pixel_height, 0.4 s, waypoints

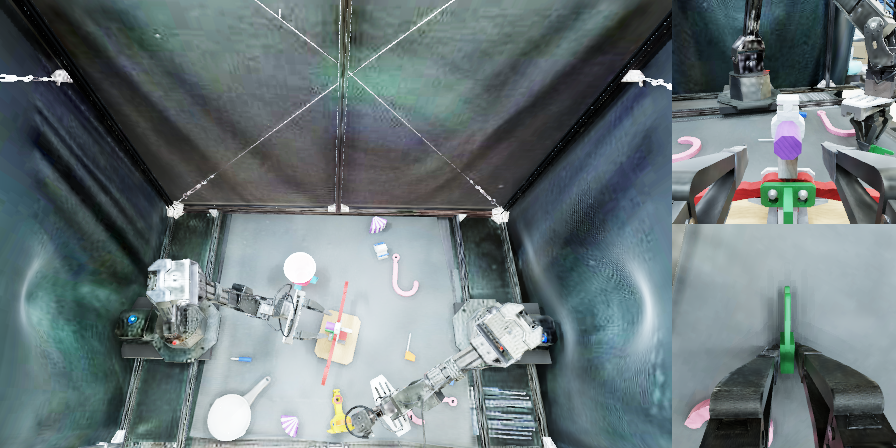R 160 1228 7, -8 100 -4, -45 0 89, 9. L -11 1102 214, 97 2 -22, -22 1 -97, 54. Camera 1240, 1 90 44, 100 -1 0

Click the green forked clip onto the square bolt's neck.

R385406011500499500491 L329325135499500500501
